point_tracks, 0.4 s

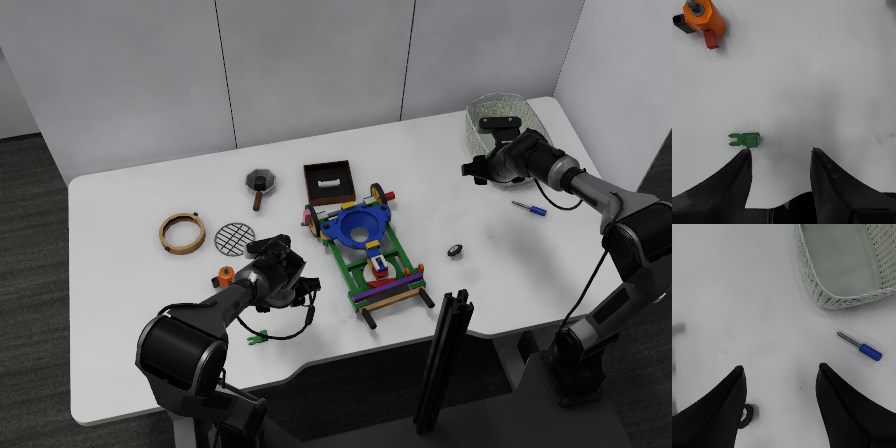R 303 -100 1357, -4 8 100, 100 -6 4, 46. L -105 142 1266, -9 37 93, 97 -18 16, 37. Camera 1231, 0 -58 -81
0: (508.7, 162.3, 1.238)
1: (474.3, 173.8, 1.356)
2: (507.8, 171.7, 1.359)
10: (279.4, 282.7, 1.155)
11: (294.1, 298.7, 1.271)
12: (263.0, 304.8, 1.262)

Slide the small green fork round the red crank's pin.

0: (508.7, 162.3, 1.237)
1: (474.2, 173.7, 1.355)
2: (508.0, 171.6, 1.358)
10: (262.2, 301.3, 1.156)
11: (278.6, 315.8, 1.272)
12: (247.1, 323.2, 1.262)
